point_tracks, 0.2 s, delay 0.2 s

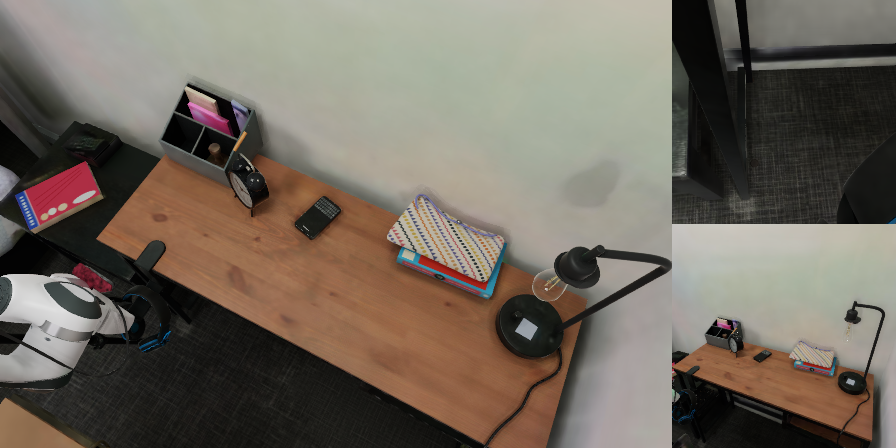R -495 188 1107, 22 19 96, 85 44 -28, 9. Camera 929, 0 -45 -89
0: (89.3, 302.3, 0.992)
1: (121.9, 300.9, 1.111)
2: (130.6, 306.8, 1.103)

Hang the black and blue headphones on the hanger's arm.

0: (91.7, 302.0, 0.999)
1: (122.0, 295.2, 1.121)
2: (136.7, 305.1, 1.108)
